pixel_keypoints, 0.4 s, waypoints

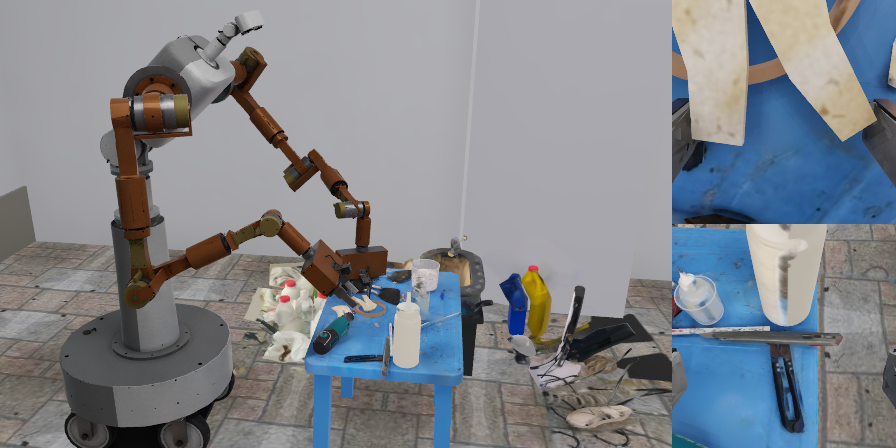R 42 182 1612, 70 69 18, -10 34 -94, 69. L 71 221 1968, -5 95 32, -93 8 -37, 55. Camera 910, 0 -94 -34

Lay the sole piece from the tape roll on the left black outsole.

R483559500518594502515620498 L530526507520582505538578506
